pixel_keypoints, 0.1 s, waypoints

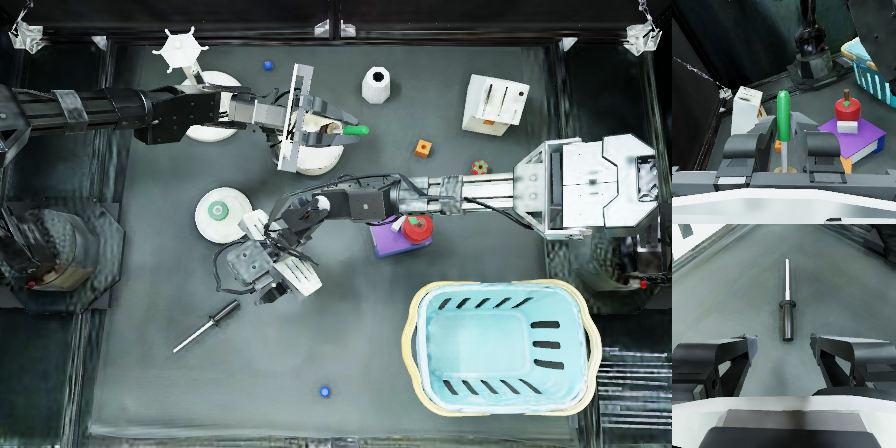R -137 102 766, -60 61 52, -63 -76 16, 43. L 21 -137 704, 98 14 17, -16 98 9, 12. Camera 850, 0 -21 -98

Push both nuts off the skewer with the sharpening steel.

R443541511415629509391580510 L434340500514372500516352502
